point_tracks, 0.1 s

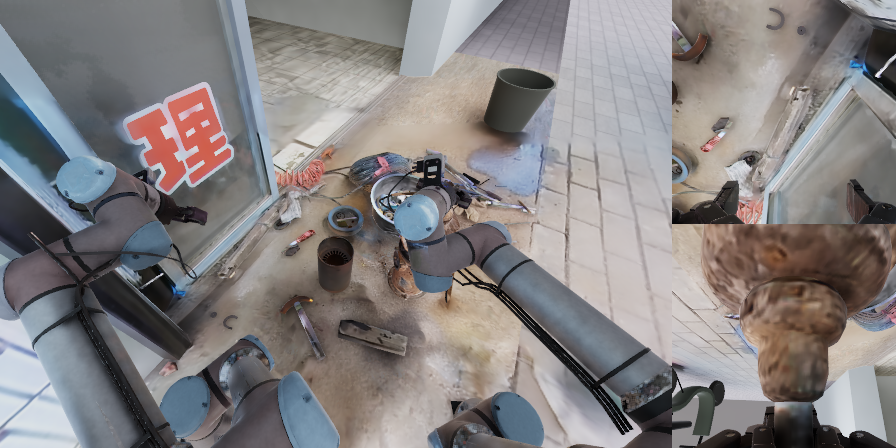R 305 -100 750, 53 -30 79, -81 -45 37, 26. L -395 -9 742, 0 20 98, -100 -4 1, 87. Camera 981, 3 -66 -75
0: (438.9, 196.8, 0.655)
1: (458.1, 190.1, 0.741)
2: (441.6, 183.2, 0.759)
10: (158.7, 209.3, 0.624)
11: (166.8, 220.0, 0.742)
12: (207.0, 221.4, 0.741)

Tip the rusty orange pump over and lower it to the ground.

0: (439.0, 196.8, 0.655)
1: (453.4, 188.1, 0.746)
2: (446.2, 185.1, 0.754)
